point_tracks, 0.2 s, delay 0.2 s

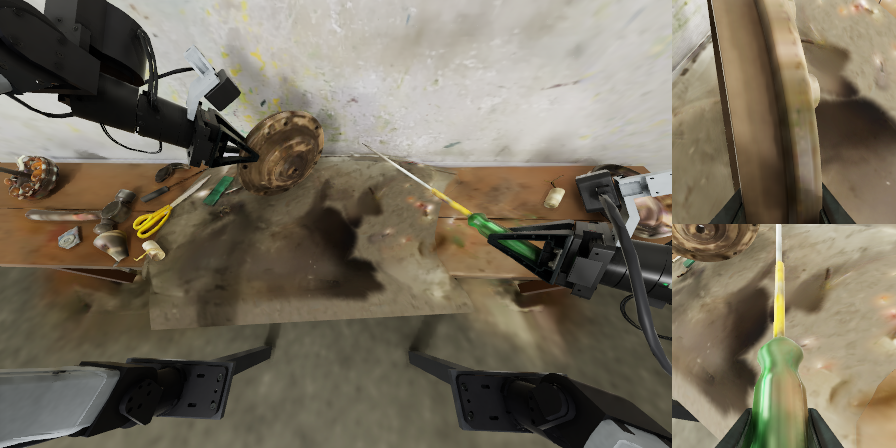R 253 21 286, -65 -23 73, 76 -25 60, 26. L -163 -136 352, 67 7 74, 48 72 -51, 28. Camera 451, -2 -47 -88
0: (649.3, 270.3, 0.199)
1: (499.1, 242.2, 0.272)
2: (506.2, 233.4, 0.300)
10: (161.7, 120.4, 0.264)
11: (251.9, 158.0, 0.340)
12: (245.7, 144.4, 0.364)

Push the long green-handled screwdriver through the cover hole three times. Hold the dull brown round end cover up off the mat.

0: (636.2, 261.8, 0.229)
1: (506.1, 235.1, 0.309)
2: (509.2, 230.4, 0.320)
10: (171.5, 127.2, 0.256)
11: (255.3, 157.1, 0.352)
12: (251.9, 149.3, 0.358)
